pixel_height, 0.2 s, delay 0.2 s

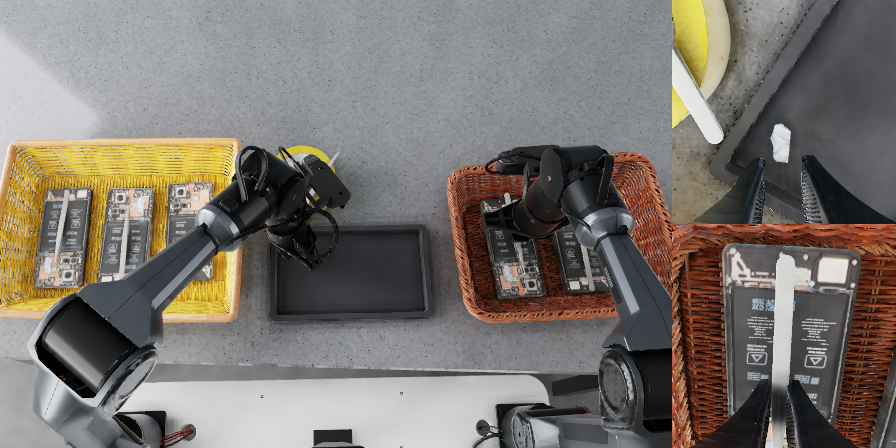R 283 807 291, -2 100 1, 100 1 10, 8. L -57 816 280, 3 100 4, 59 2 -81, 21. Camera 861, 1 94 35, 100 -1 0

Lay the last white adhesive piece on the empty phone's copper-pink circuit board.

R517232055501500500495 L293242047500500500501
